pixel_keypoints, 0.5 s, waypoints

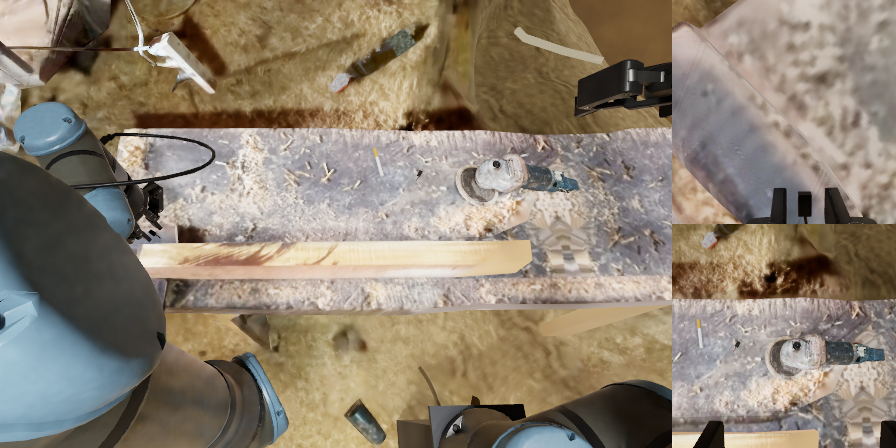R 307 -126 433, 0 -4 100, 100 1 0, 87. L -363 12 781, -1 41 91, 54 -76 36, 25. Camera 752, 1 -42 -91

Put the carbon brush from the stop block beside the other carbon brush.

L287467501320503496311517505
